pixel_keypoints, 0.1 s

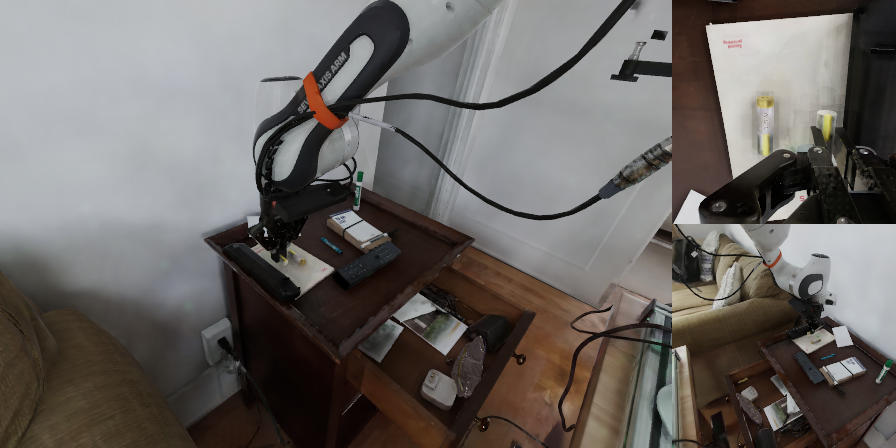R -121 64 684, -10 85 52, -71 31 -64, 14. Camera 732, 8 -84 -53

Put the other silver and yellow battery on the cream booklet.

R446482535451550527443554540
